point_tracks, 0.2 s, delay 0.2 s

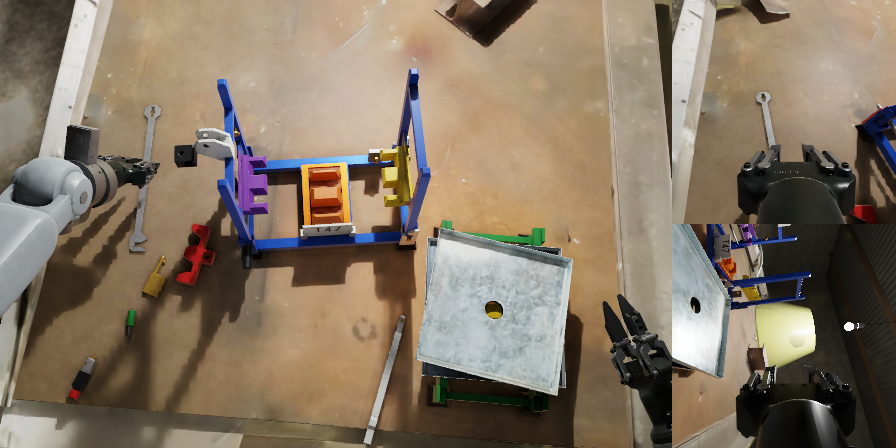R 404 119 926, -33 -89 30, 10 -35 -93, 41. L -346 -113 1178, 18 -24 95, 97 20 -13, 32. Camera 1149, 0 -32 -95
0: (654.1, 386.0, 0.890)
1: (603.8, 310.7, 0.954)
2: (624.8, 300.8, 0.898)
10: (115.1, 173.5, 1.063)
11: (161.5, 165.6, 1.174)
12: (135.3, 160.2, 1.181)

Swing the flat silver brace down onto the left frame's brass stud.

0: (654.1, 385.8, 0.890)
1: (603.6, 310.5, 0.955)
2: (624.8, 300.7, 0.898)
10: (117.8, 169.0, 1.082)
11: (154.6, 161.8, 1.199)
12: (126.4, 161.2, 1.200)
